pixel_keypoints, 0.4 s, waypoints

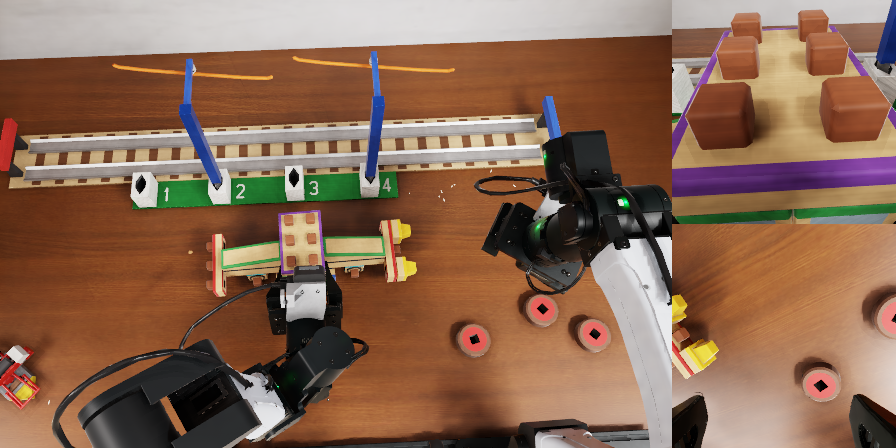R 238 42 751, -12 20 97, 87 48 1, 70. L -48 72 853, -6 -79 60, 100 -5 3, 64. Camera 899, 0 -37 -93

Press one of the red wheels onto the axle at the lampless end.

R704553574635563561690623547 L472676495482564492453569493
